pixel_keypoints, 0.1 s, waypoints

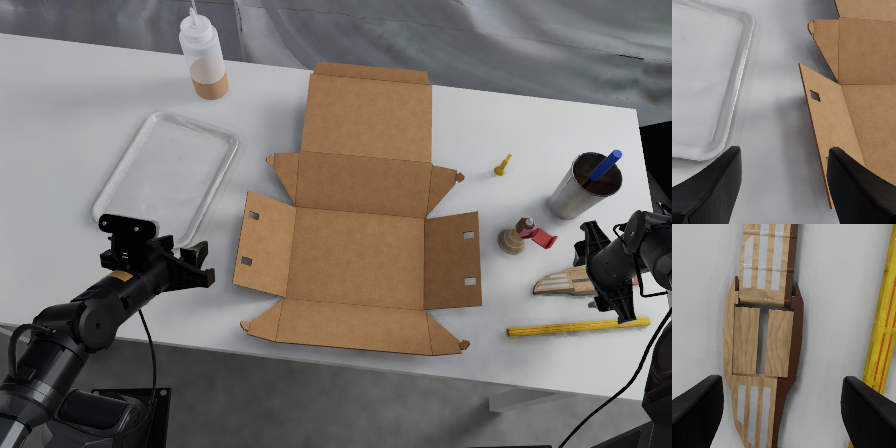R 429 99 861, 6 38 92, 18 91 -38, 66. L -224 33 751, 27 -36 89, 96 15 -23, 51. Camera 851, 5 -41 -91

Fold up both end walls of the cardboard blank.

R771577473726568474746632486 L316560530382526529351520529
